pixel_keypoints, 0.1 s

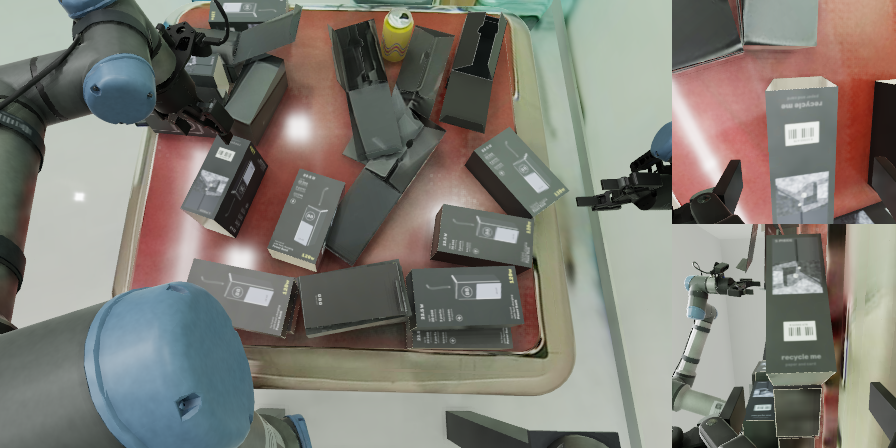R 524 -63 896, -100 2 0, 0 31 95, 88. L -235 -163 796, 21 39 90, 92 24 -31, 87. Camera 867, 0 -32 -95

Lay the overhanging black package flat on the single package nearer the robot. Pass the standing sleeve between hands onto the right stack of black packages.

R805453501763440501735469501 L340307505399379504352364504
